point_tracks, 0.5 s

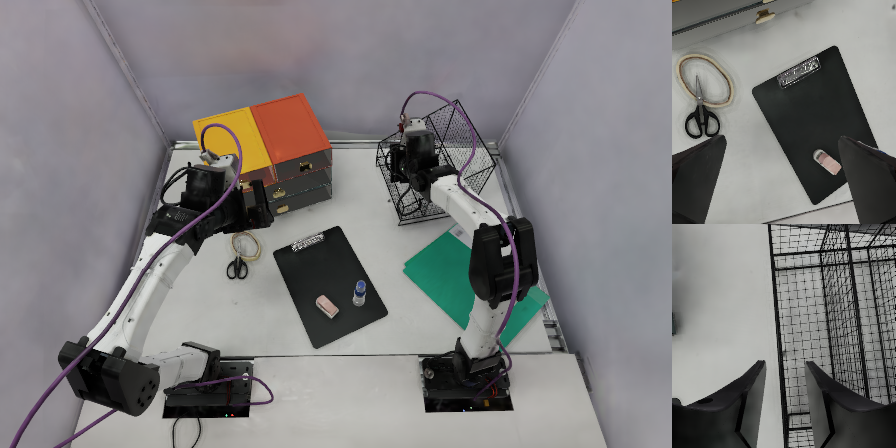R 178 -152 1034, -12 -38 92, 99 -11 8, 34. L -195 -12 856, 25 -19 95, 95 -12 -28, 90. Camera 970, 0 -53 -85
0: (413.6, 181.1, 0.924)
1: (390.8, 170.2, 1.032)
2: (409.7, 168.3, 1.036)
10: (222.7, 229.7, 0.742)
11: (272.7, 215.8, 0.840)
12: (229.9, 222.0, 0.871)

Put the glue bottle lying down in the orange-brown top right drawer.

0: (414.8, 180.7, 0.912)
1: (391.0, 168.0, 1.018)
2: (410.1, 166.0, 1.023)
